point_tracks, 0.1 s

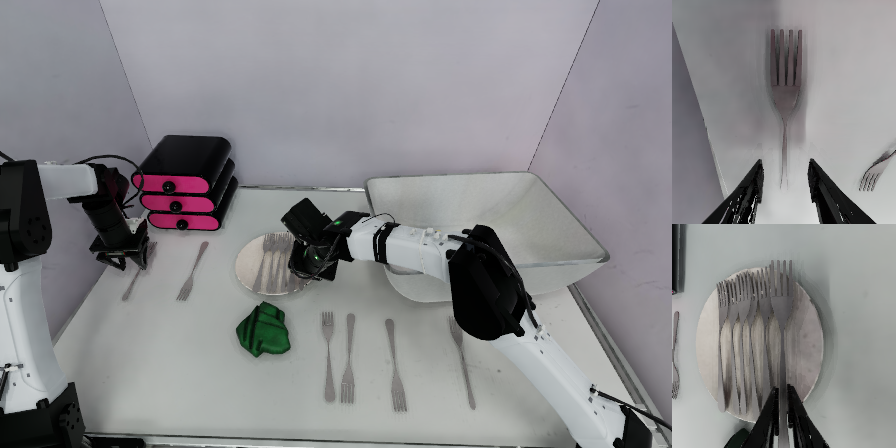R -72 104 837, -32 33 89, 93 30 22, 7. L -478 97 853, 0 75 67, 100 -4 4, 42. Camera 677, 2 -75 -66
0: (318.8, 256.2, 0.730)
1: (299.1, 267.4, 0.834)
2: (310.1, 270.7, 0.840)
10: (112.4, 227.7, 0.773)
11: (146.7, 264.8, 0.855)
12: (119.8, 265.9, 0.852)

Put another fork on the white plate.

0: (315.7, 254.2, 0.738)
1: (294.8, 263.3, 0.842)
2: (302.9, 265.7, 0.847)
10: (115.5, 234.1, 0.782)
11: (148.1, 271.5, 0.861)
12: (121.3, 271.8, 0.859)
